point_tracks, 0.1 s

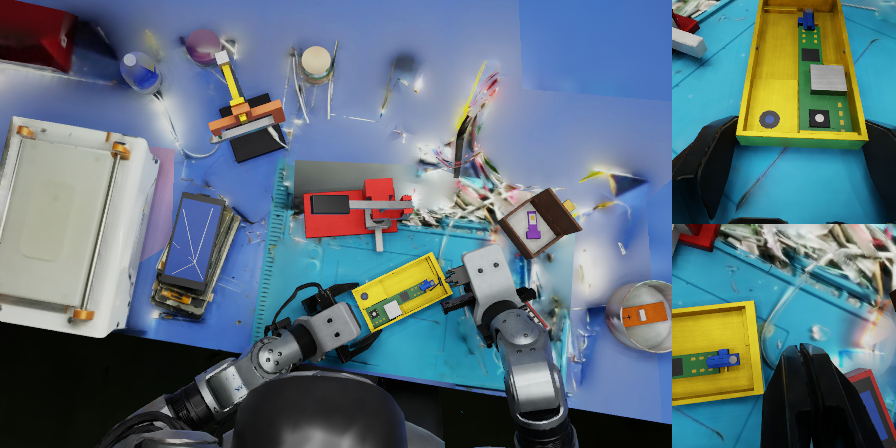R 184 68 818, -19 -44 88, 95 -32 4, 0. L 42 126 853, 78 -30 55, 44 89 -13, 68. Camera 873, 1 -14 -99
0: (505.4, 323.5, 0.713)
1: (460.6, 274.8, 0.818)
2: (474.0, 270.2, 0.818)
10: (297.4, 344.1, 0.787)
11: (377.9, 337.8, 0.847)
12: (351.2, 283.0, 0.859)

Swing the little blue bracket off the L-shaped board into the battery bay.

0: (495.2, 331.5, 0.715)
1: (449.6, 282.9, 0.819)
2: (462.7, 277.8, 0.820)
10: (297.5, 344.3, 0.787)
11: (375.6, 332.8, 0.848)
12: (353.5, 287.8, 0.858)
